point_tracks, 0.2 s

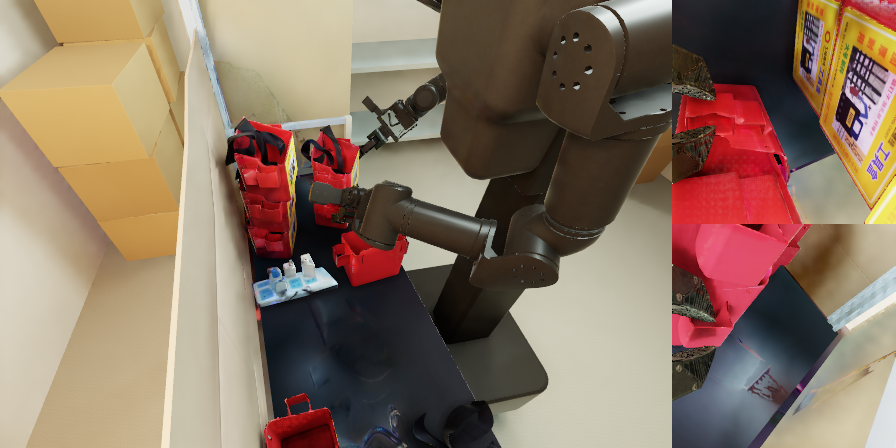R 35 -205 1121, -74 57 35, 21 -30 93, 24. L -1 -44 961, -32 4 95, 18 -98 10, 25. Camera 784, 0 -69 -72
0: (372.9, 142.7, 1.079)
1: (344.8, 166.1, 1.100)
2: (347.1, 164.5, 1.141)
10: (350.0, 205.6, 0.848)
11: (336.9, 202.0, 0.963)
12: (334.1, 216.8, 0.959)

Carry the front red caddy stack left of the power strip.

0: (368.7, 145.4, 1.083)
1: (340.7, 168.5, 1.104)
2: (343.0, 166.9, 1.144)
10: (347.8, 207.2, 0.860)
11: (335.2, 203.9, 0.976)
12: (332.4, 218.2, 0.971)
